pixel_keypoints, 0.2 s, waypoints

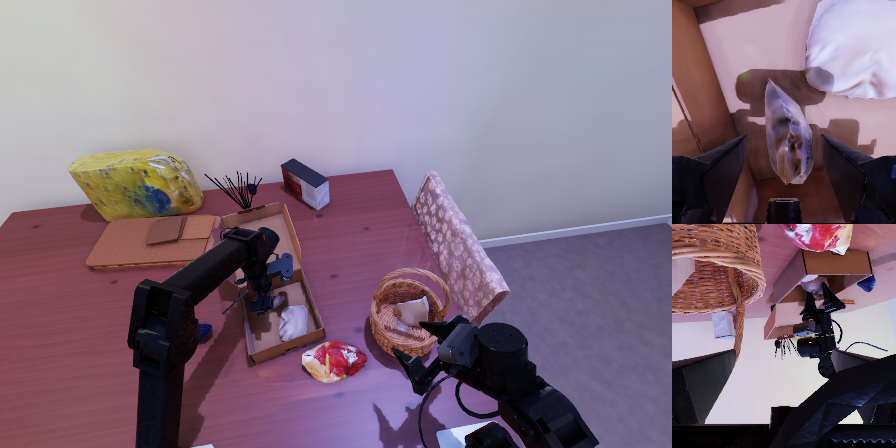R 146 223 609, -64 -12 76, -74 37 -57, 88. L -195 208 862, 2 70 72, 14 71 -69, 62. Camera 801, -3 -69 -72

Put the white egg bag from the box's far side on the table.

R634714500 L422578508431637504431595510
